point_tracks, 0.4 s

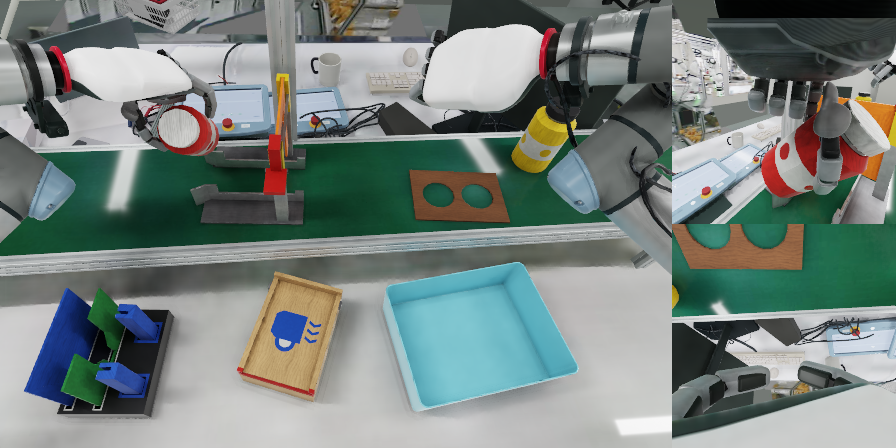R 185 -209 663, 5 9 99, -100 -2 5, 21, tips -26 101 205, -24 139 209, -33 93 138, -54 91 136, -77 93 132. L -266 -174 681, 21 54 82, 74 -63 22, 83, tips 5 76 206, 5 180 205, 21 107 130, 41 110 127, 63 116 119. Camera 825, 5 -56 -83
0: (464.6, 66.9, 0.544)
1: (456.8, 101.6, 0.662)
2: (432.7, 101.5, 0.664)
3: (-0.026, 0.101, 0.205)
4: (-0.024, 0.139, 0.209)
5: (-0.033, 0.093, 0.138)
6: (-0.054, 0.091, 0.136)
7: (-0.077, 0.093, 0.132)
10: (141.6, 64.9, 0.583)
11: (207.8, 108.0, 0.692)
12: (159.0, 141.7, 0.669)
13: (0.005, 0.076, 0.206)
14: (0.005, 0.180, 0.205)
15: (0.021, 0.107, 0.130)
16: (0.041, 0.110, 0.127)
17: (0.063, 0.116, 0.119)

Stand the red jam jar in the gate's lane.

0: (464.6, 67.0, 0.544)
1: (458.4, 101.6, 0.662)
2: (431.1, 101.5, 0.664)
4: (-0.024, 0.139, 0.208)
10: (168.2, 68.1, 0.617)
11: (223.1, 119.9, 0.707)
12: (204.2, 139.3, 0.681)
